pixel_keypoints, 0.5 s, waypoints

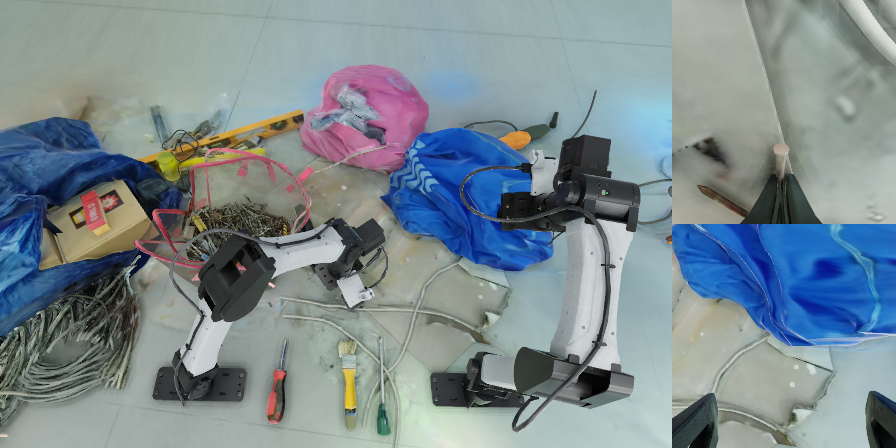R 358 -16 766, 0 6 100, 100 3 0, 76. L 1 139 1016, -7 41 91, -83 48 -29, 3. Camera 956, 0 -52 -85

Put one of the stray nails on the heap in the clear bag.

R717478502657487501709488501 L486520408481552419486546417
